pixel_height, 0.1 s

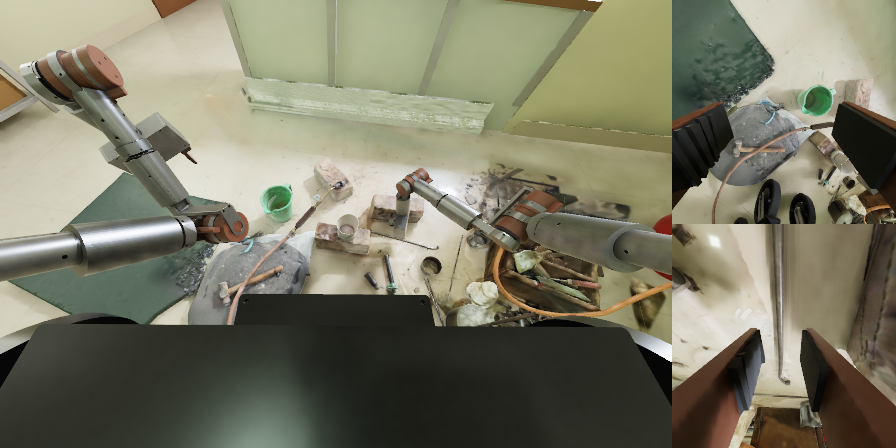R 292 853 430, 23 97 -7, 30 -1 95, 27. L -440 465 437, 1 95 30, 78 -19 60, 72. Base. Camera 930, 0 88 48, 100 -1 0

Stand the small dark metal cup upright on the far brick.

R406231074505506504499 L179167465500500500500 B500500501
